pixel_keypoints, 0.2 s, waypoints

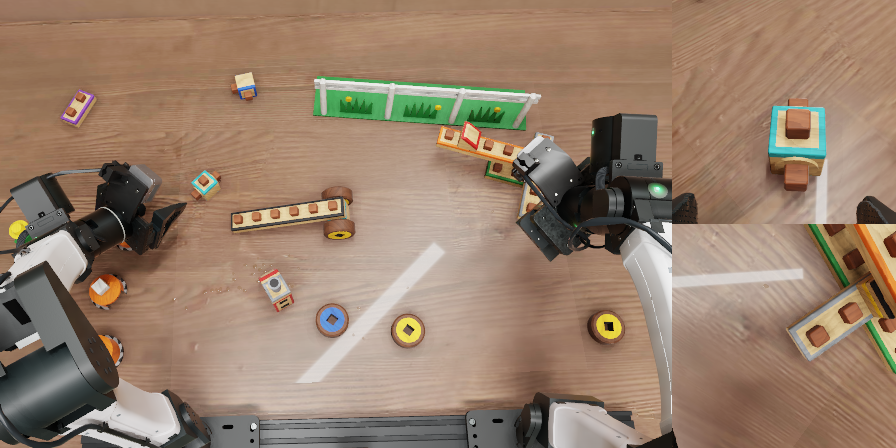R 294 -21 787, -5 -3 100, 74 -67 2, 78. L -267 -43 894, 55 -45 70, 75 63 -19, 58. Camera 903, 0 -33 -94

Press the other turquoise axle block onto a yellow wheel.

R755478500686513500738442500 L270513502350483499319440500
